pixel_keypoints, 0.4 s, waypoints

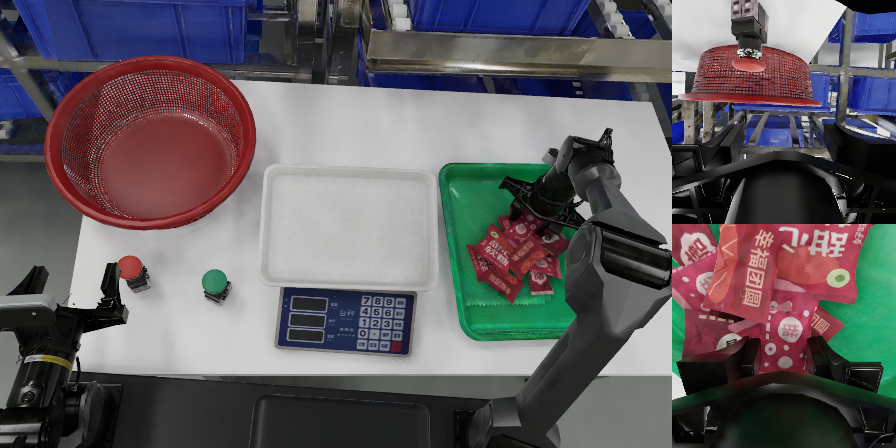R 365 -3 947, -3 43 90, -81 -54 23, 39. L -368 72 707, -8 -75 65, -100 4 -7, 86. Camera 857, 10 -40 -91

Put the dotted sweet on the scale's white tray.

R759420362734475389706448384
